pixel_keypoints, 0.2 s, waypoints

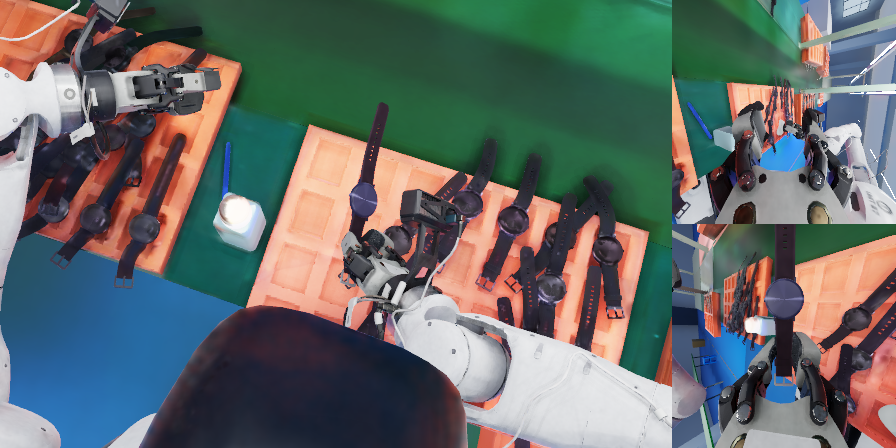R 24 23 1074, -43 -53 73, 74 26 62, 20. L -158 -166 993, 87 -18 45, 45 -3 -89, 49. Camera 1218, 0 -22 -97

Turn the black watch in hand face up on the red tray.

R530617509492542527506546512 L233296486345271497322284497
